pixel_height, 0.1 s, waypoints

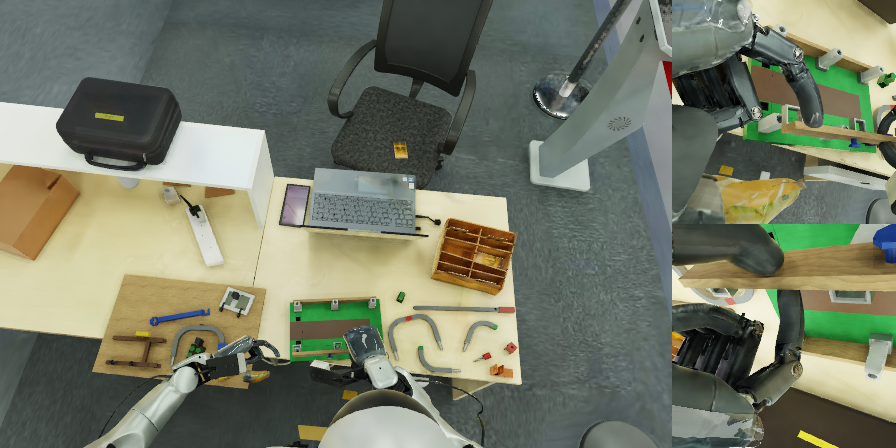R 51 1219 250, -11 98 13, -32 -16 93, 8, tips 30 116 121, 18 131 130, 2 107 74, -19 110 78, -39 109 74. L -144 1136 198, 85 32 -42, -39 -16 -91, 38, tips 55 -108 117, 60 -153 130, 28 -105 68, 7 -114 72, -12 -119 68. Camera 1320, 1 89 46, 100 -1 0

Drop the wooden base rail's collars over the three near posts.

R350351096500501499492t500500500i500500500r500500500 L272365183500500500505t500499499i500500500r500500500
